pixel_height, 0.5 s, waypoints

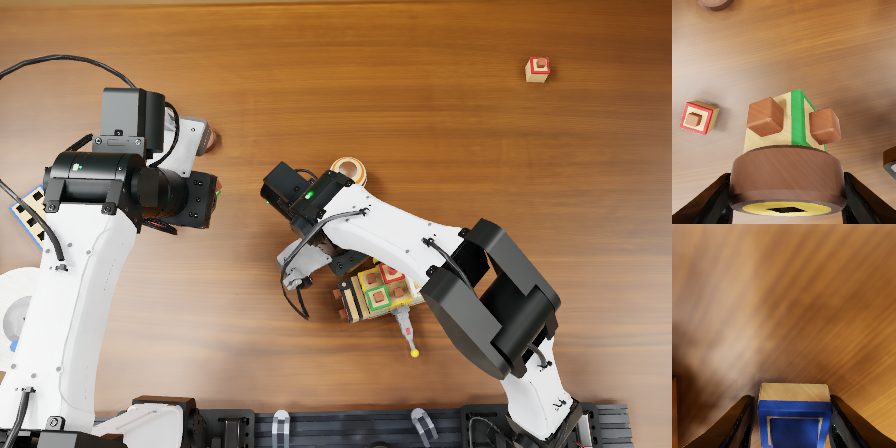R 12 885 246, 15 98 9, -55 0 83, 37. L -193 712 266, 11 95 30, 98 -5 -20, 51. Camera 903, 0 95 31, 100 0 0

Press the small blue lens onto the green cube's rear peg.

R345239053500500500484 L193199190500500500490
